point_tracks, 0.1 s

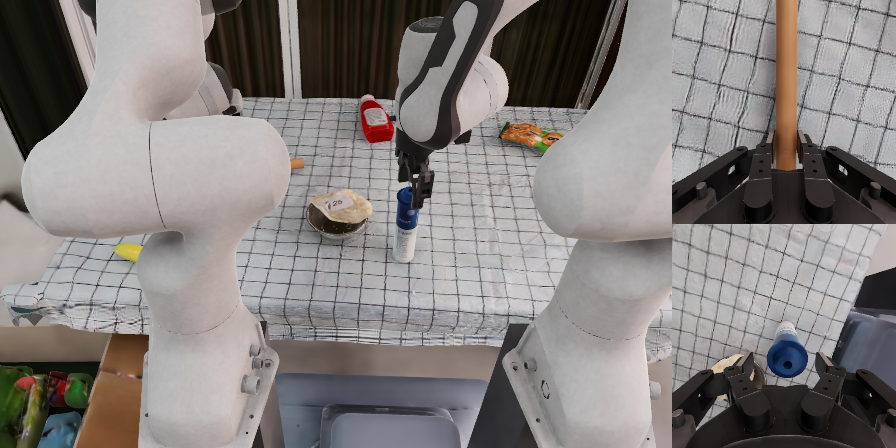R 140 -64 1101, -1 71 70, 23 68 -69, 72. L -252 -134 1381, 21 67 71, 17 70 -70, 23. Camera 903, 0 -71 -70
0: (416.9, 138.2, 1.017)
1: (402.7, 175.0, 1.132)
2: (418.0, 206.2, 1.069)
10: (211.0, 127.8, 1.295)
11: (229.9, 173.3, 1.365)
12: (229.1, 161.8, 1.396)

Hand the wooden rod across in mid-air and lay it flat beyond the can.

0: (419.5, 122.2, 1.005)
1: (404.2, 161.1, 1.121)
2: (420.3, 191.8, 1.057)
10: (218.4, 112.7, 1.250)
11: (237.1, 157.8, 1.327)
12: (236.5, 152.6, 1.341)
